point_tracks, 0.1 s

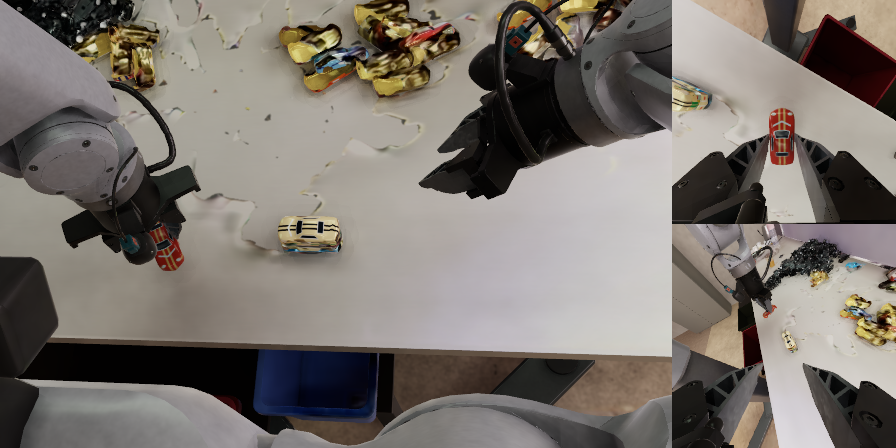R 92 -54 727, -62 26 74, 42 -68 59, 46. L -196 13 904, 16 39 91, -90 43 -3, 29. Camera 864, -16 -38 -91
0: (548.3, 116.1, 0.638)
1: (425.9, 187.9, 0.708)
2: (451.5, 140.9, 0.747)
10: (116.1, 189.4, 0.795)
11: (139.3, 244.8, 0.903)
12: (179.5, 226.0, 0.905)

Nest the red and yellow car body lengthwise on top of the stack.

0: (548.3, 116.1, 0.638)
1: (425.7, 187.9, 0.708)
2: (451.6, 140.5, 0.747)
10: (137.8, 172.1, 0.770)
11: (166.6, 234.9, 0.876)
12: (194.8, 206.8, 0.883)
